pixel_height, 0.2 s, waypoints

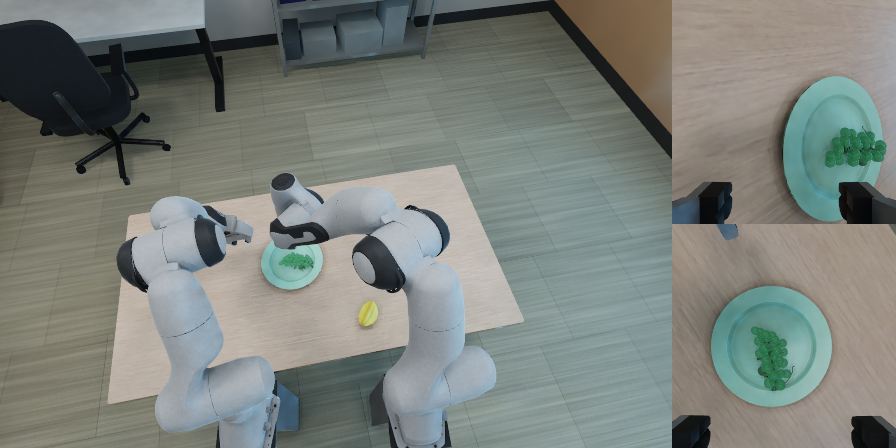R -156 1112 616, 1 100 0, 40 0 92, 78. L -374 1228 631, 49 87 0, 87 -49 -10, 60. Camera 1358, -1 87 50, 100 1 0

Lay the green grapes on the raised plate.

R294230245500500500500 L241241129501500500501
